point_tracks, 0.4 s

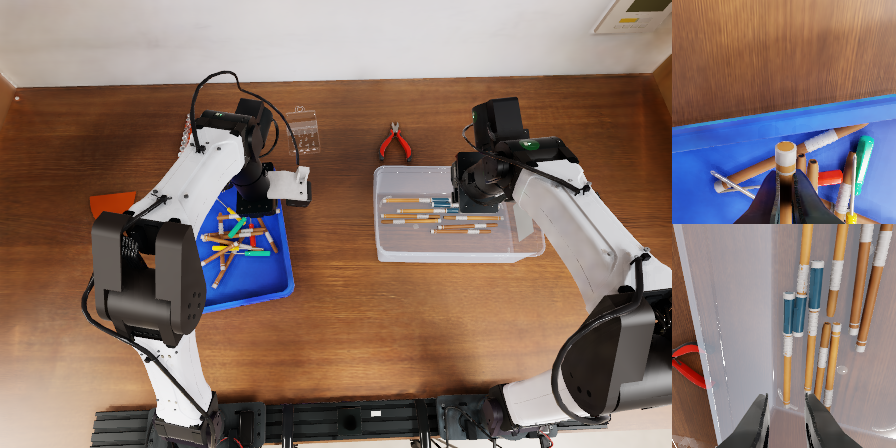R 229 -63 738, -5 6 100, 2 100 -6, 18. L -135 -27 783, 9 42 90, 7 90 -43, 7. Camera 794, 1 -37 -93
0: (486.5, 179.0, 0.618)
1: (458.7, 179.9, 0.739)
2: (459.5, 200.4, 0.737)
10: (250.1, 178.6, 0.674)
11: (267.6, 216.4, 0.777)
12: (267.7, 204.2, 0.789)

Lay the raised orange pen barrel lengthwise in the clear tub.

0: (464.2, 203.2, 0.589)
1: (431.4, 186.2, 0.704)
2: (435.4, 213.0, 0.710)
10: (261.7, 170.4, 0.635)
11: (284.1, 210.2, 0.736)
12: (281.9, 201.3, 0.746)
